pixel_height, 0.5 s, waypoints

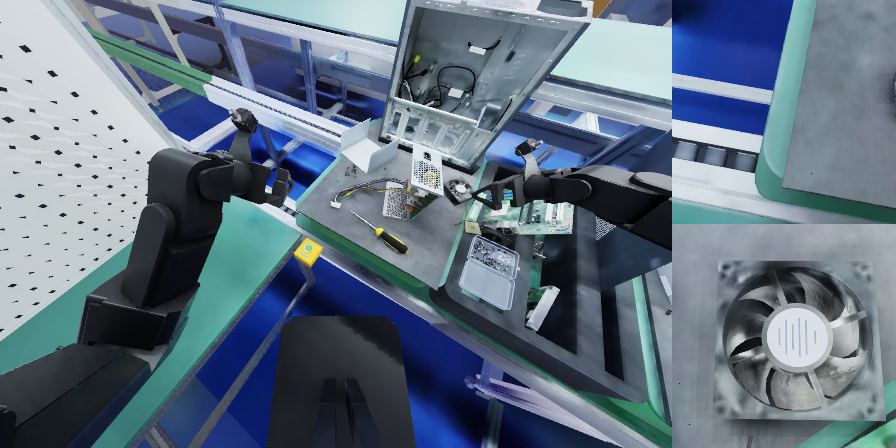R 422 393 341, -26 77 59, 92 1 40, 99. L -142 300 288, 26 71 66, 93 0 -37, 99. Base. Camera 485, 0 86 51, 100 0 0

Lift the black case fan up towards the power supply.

R473188060509497504501 L269179185500500500500 B500500500
